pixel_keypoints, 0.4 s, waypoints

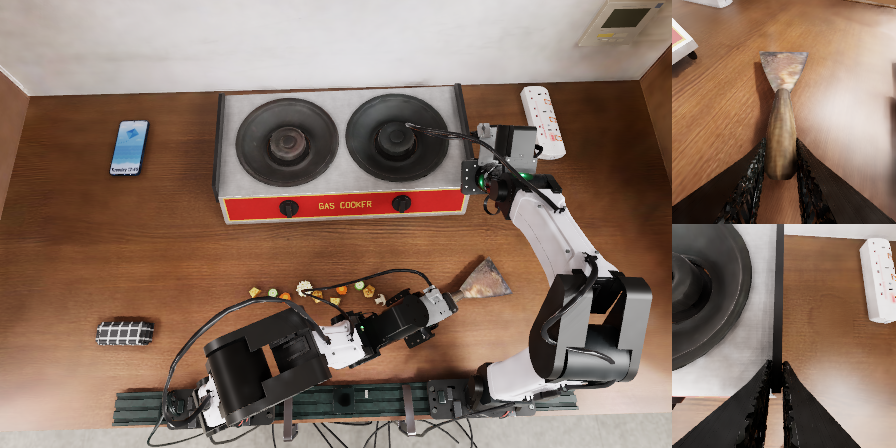R 291 -111 872, -1 -25 97, 100 -4 0, 8. L 201 175 861, 72 -11 68, 43 84 -33, 30. Camera 899, -1 -36 -93

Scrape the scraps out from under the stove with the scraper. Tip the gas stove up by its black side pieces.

R657447518630432515640432515 L558653524596637526592624515
